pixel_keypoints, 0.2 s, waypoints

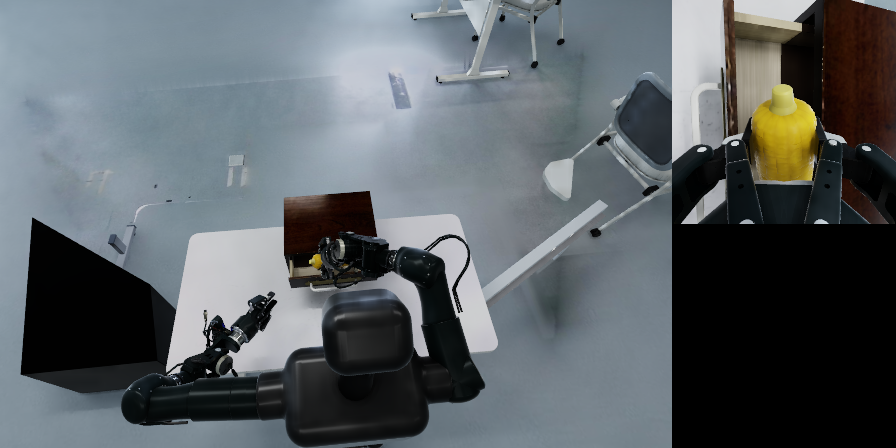R -53 129 1305, -34 22 91, -9 -98 20, 49. L -214 251 1269, 51 -55 66, -8 -80 -60, 35. Camera 1378, -3 -55 -83

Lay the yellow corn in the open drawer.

R496549509484562512484551505 L413650500435602498438622502
